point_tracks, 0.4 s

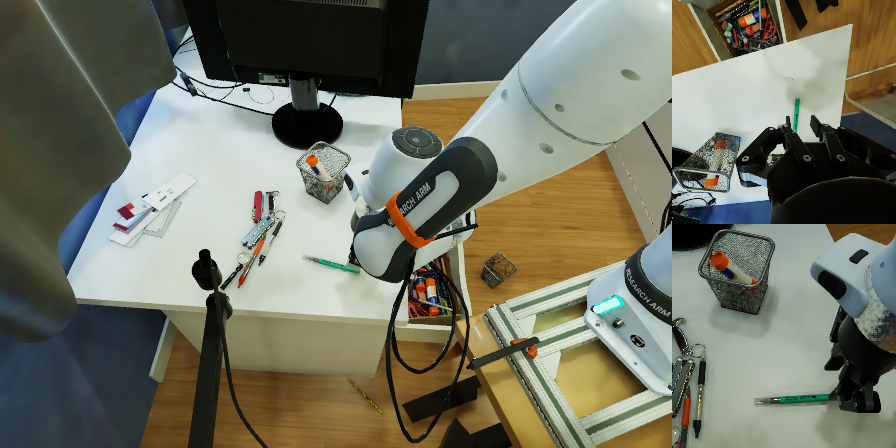R 40 62 839, -19 51 84, -30 79 -54, 41. Camera 800, 0 -57 -83
0: (370.8, 224.8, 0.738)
1: (359.3, 242.2, 0.856)
2: (351.3, 266.7, 0.822)

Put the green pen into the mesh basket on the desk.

0: (369.9, 225.4, 0.736)
1: (358.8, 242.7, 0.853)
2: (350.4, 267.3, 0.820)
